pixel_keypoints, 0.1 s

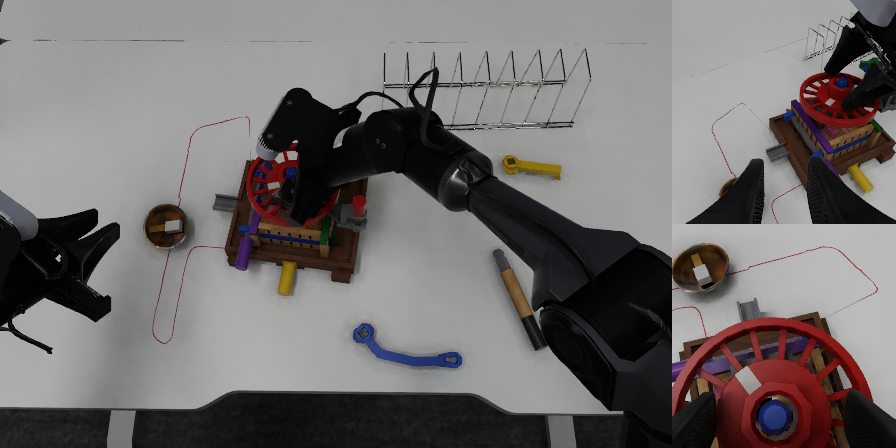R -53 -64 811, -53 9 84, 43 -83 35, 69. L -246 4 663, 51 -47 72, 82 52 -25, 23. Camera 853, -1 -42 -91

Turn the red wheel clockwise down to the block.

R515383506449475492467380500 L160600500280524499247488501
